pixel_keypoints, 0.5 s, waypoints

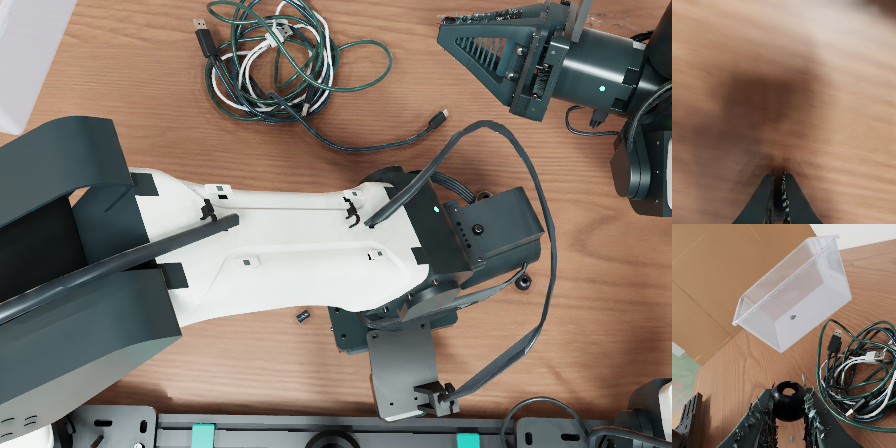R 95 -150 573, -93 -33 17, 33 -53 79, 14. L 44 91 678, -1 33 94, -97 21 -8, 6. Camera 685, -1 -32 -95

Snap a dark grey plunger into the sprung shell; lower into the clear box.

R767284500615226504621209495 L514486439542583435557560434
